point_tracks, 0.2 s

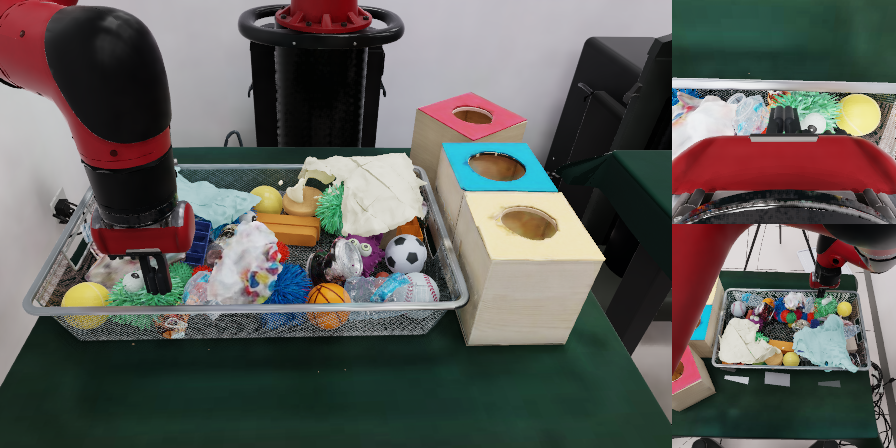R -207 71 610, -3 80 60, -100 2 -8, 0. Camera 521, 4 -79 -61
0: (138.6, 199.5, 0.538)
1: (167.5, 284.2, 0.610)
2: (150.0, 284.7, 0.609)

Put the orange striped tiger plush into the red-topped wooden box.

0: (136.5, 197.5, 0.542)
1: (165.4, 281.4, 0.615)
2: (148.1, 281.9, 0.614)
